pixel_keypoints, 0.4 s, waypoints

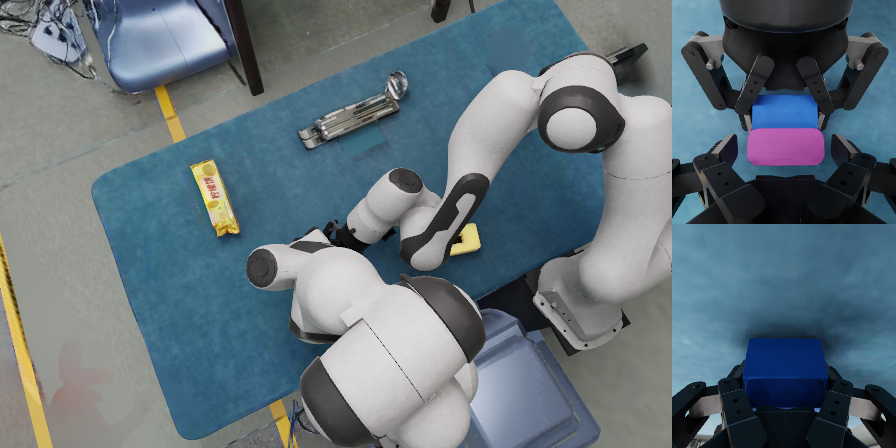R -10 94 1254, -47 55 69, 58 78 -23, 60. L -30 98 1218, 31 6 95, 58 78 -24, 85. Camera 1253, 0 -29 -96

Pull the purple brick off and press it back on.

R522519503493549499502568506 L469563499495576504481546495
